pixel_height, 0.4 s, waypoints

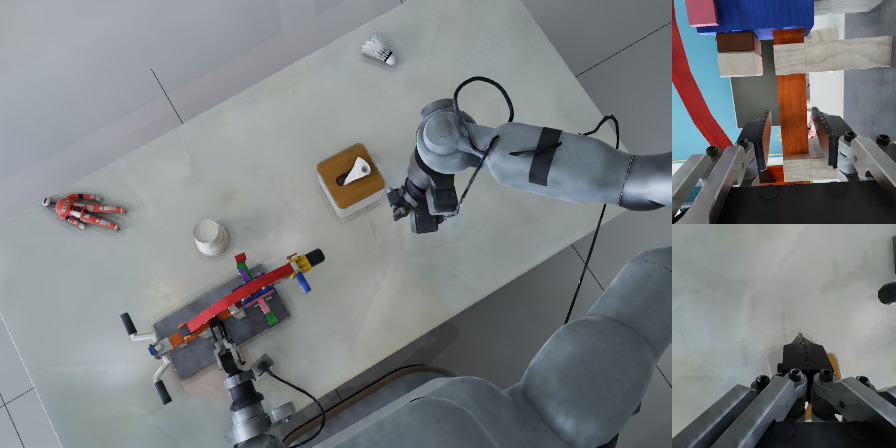R 114 1174 309, -21 97 -11, -95 -23 -19, 0. L -246 1286 131, -40 0 92, 0 100 0, 34. Camera 1365, 0 97 24, 100 0 0

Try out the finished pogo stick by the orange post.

R395217191500500500560 L221336079500500500500
